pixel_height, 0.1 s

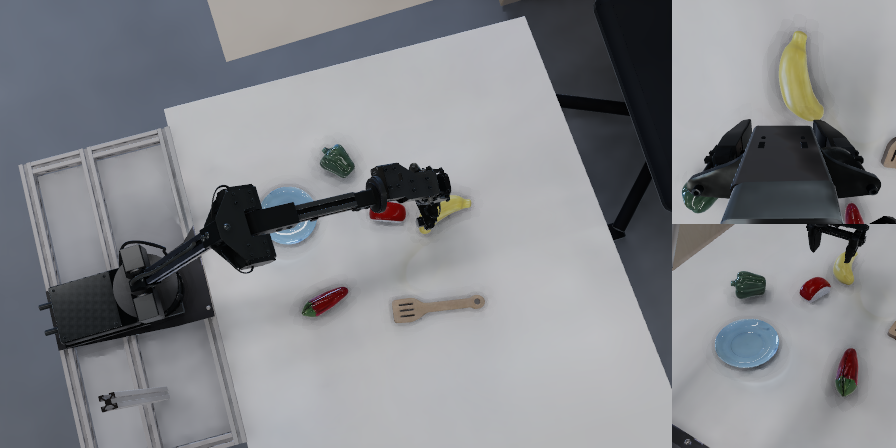R 129 1385 254, 3 100 1, 26 1 -97, 55. Camera 1452, 0 99 16, 100 0 0

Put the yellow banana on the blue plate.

R426203065499492501501
